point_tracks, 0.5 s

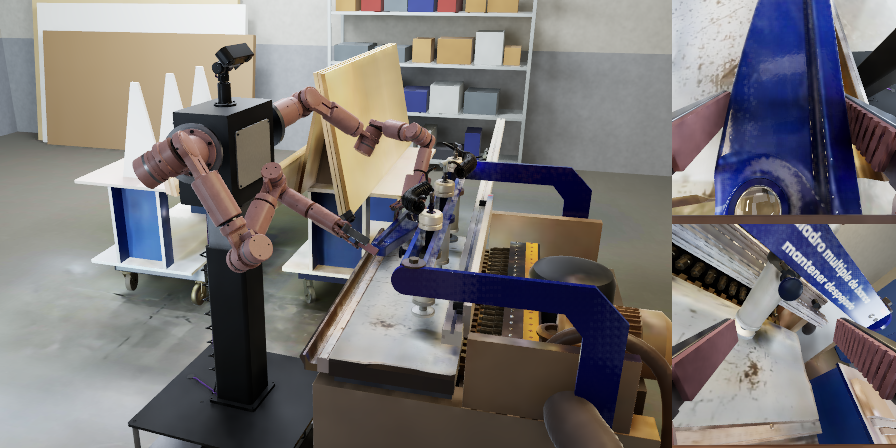R 93 61 1657, 77 46 -44, -31 -33 -89, 80. L 235 15 2206, -26 93 -28, -92 -15 37, 78. Camera 806, 0 -94 -34
0: (336.4, 226.0, 1.710)
1: (377.9, 253.7, 1.701)
2: (367.6, 242.1, 1.612)
10: (414.0, 195.9, 2.239)
11: (392.0, 226.2, 2.225)
12: (420.0, 230.6, 2.188)

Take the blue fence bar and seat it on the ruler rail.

0: (342.1, 210.4, 1.726)
1: (376.2, 246.3, 1.721)
2: (356.8, 244.5, 1.636)
10: (410.8, 187.5, 2.231)
11: (394.6, 218.7, 2.208)
12: (411.0, 221.1, 2.186)
